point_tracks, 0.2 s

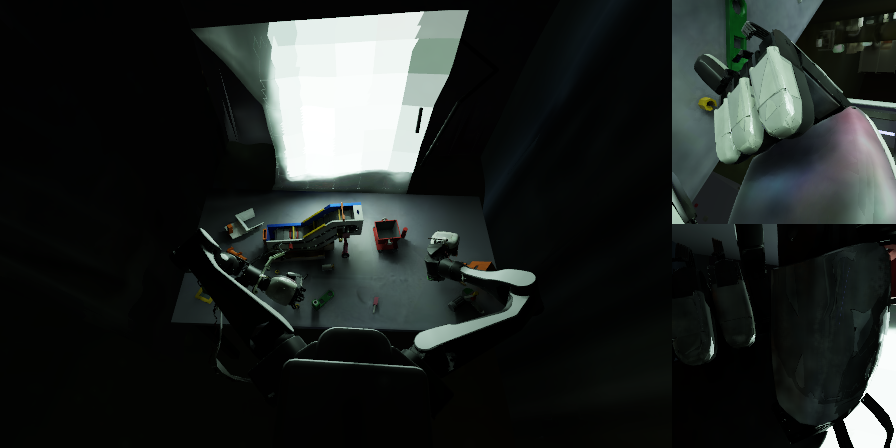R 377 128 1307, -15 43 89, -59 69 -43, 27, tips 30 97 74, 32 45 78, 27 73 8, 43 70 -3, 56 69 -17. L -146 218 1239, 19 27 94, 83 46 -30, 28, tips 27 -96 80, 27 -41 82, 22 -72 16, 38 -71 6, 54 -70 -5. Camera 1221, 2 -54 -84
0: (451.2, 246.4, 1.200)
1: (439.8, 253.7, 1.317)
2: (434.0, 262.8, 1.297)
3: (0.030, 0.097, 0.074)
4: (0.032, 0.045, 0.078)
5: (0.027, 0.073, 0.008)
6: (0.043, 0.070, -0.003)
7: (0.056, 0.069, -0.017)
10: (283.3, 281.5, 1.126)
11: (300.1, 289.0, 1.232)
12: (289.2, 281.9, 1.246)
13: (0.027, -0.096, 0.080)
14: (0.027, -0.041, 0.082)
15: (0.022, -0.072, 0.016)
16: (0.038, -0.071, 0.006)
17: (0.054, -0.070, -0.005)

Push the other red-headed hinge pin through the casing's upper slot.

0: (451.2, 246.3, 1.200)
1: (440.1, 253.1, 1.318)
2: (433.7, 263.3, 1.296)
3: (0.030, 0.097, 0.073)
10: (284.4, 282.7, 1.141)
11: (301.4, 290.4, 1.246)
12: (289.4, 282.6, 1.262)
14: (0.027, -0.042, 0.082)
16: (0.037, -0.071, 0.006)
